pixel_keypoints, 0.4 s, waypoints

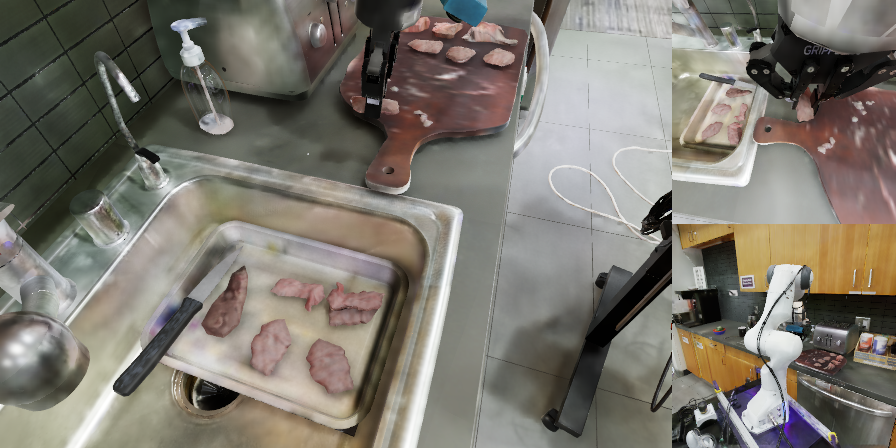R 53 -165 570, -4 63 78, 24 -75 62, 26. Camera 422, -7 -63 -78

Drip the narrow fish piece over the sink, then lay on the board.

R616119627591238624596229592
